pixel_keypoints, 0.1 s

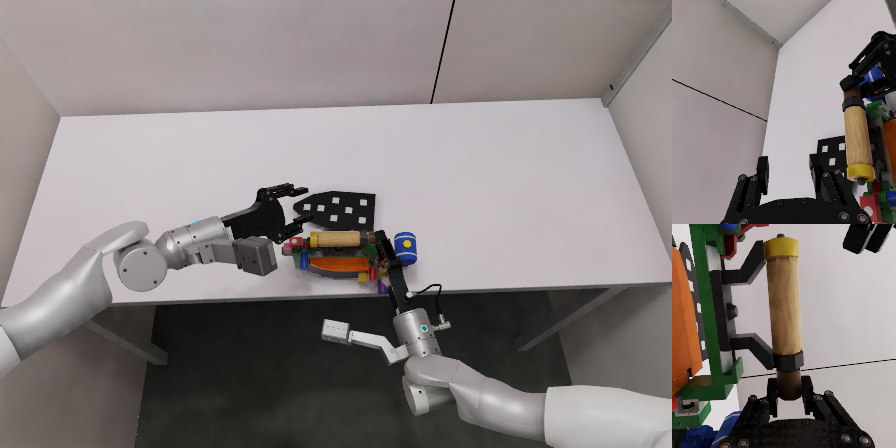R 77 28 806, -28 -88 39, 0 -40 -92, 22. L -54 -31 743, 83 -32 46, 17 93 34, 39. Camera 867, -1 -47 -88

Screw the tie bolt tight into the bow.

R566617491543527487544520512 L399508500471499501464444499
